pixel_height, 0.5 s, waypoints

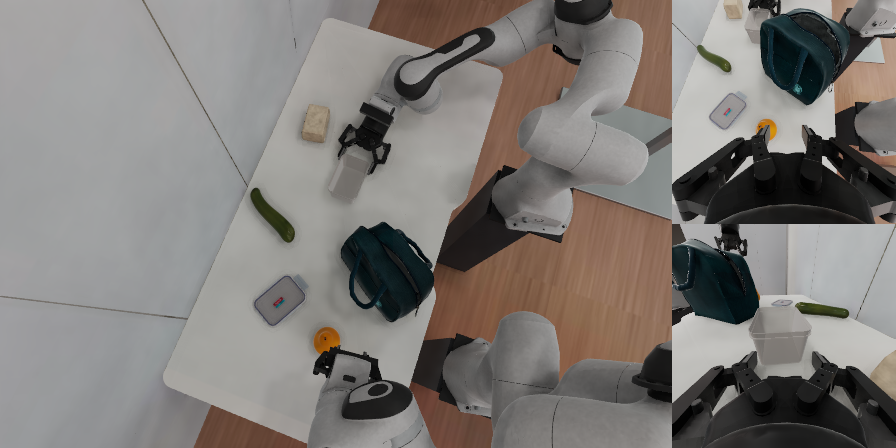R 51 1152 505, -46 31 -83, -87 0 49, 85. L 30 980 -12, 11 88 46, 97 0 -24, 50. Camera 1171, 0 96 28, 100 0 0

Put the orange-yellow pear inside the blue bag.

R360158030499500499501 L351355192500500500500
